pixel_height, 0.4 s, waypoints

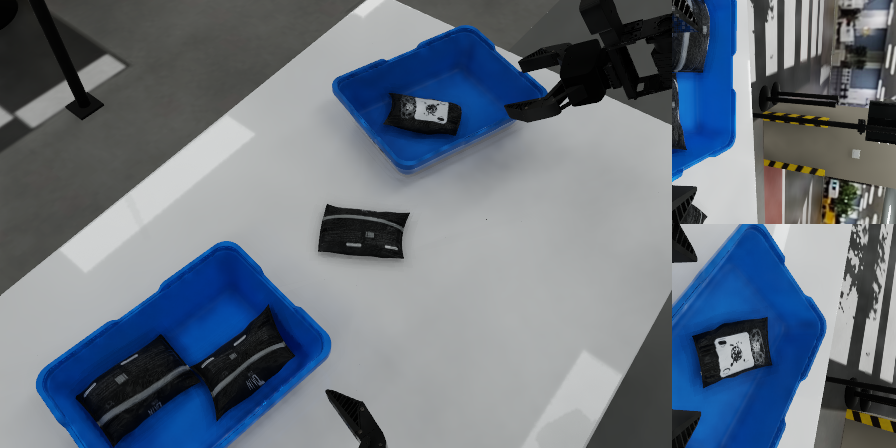R 265 691 735, -76 57 31, 36 -2 93, 100. L -62 623 200, -54 19 82, 82 -8 56, 100. Camera 833, 0 82 57, 100 0 0

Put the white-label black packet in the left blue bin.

R440101058484480452500
